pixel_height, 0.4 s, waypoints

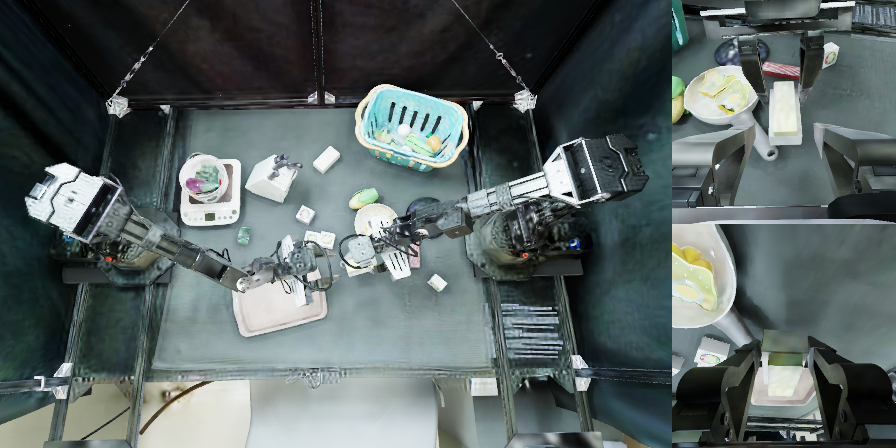R 86 954 214, -41 90 -16, 33 -2 -94, 37. L -3 892 191, 86 46 22, 24 1 -97, 45. Camera 1015, 0 95 31, 100 0 0

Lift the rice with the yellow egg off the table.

R367261073501512505463 L336265122500500499499
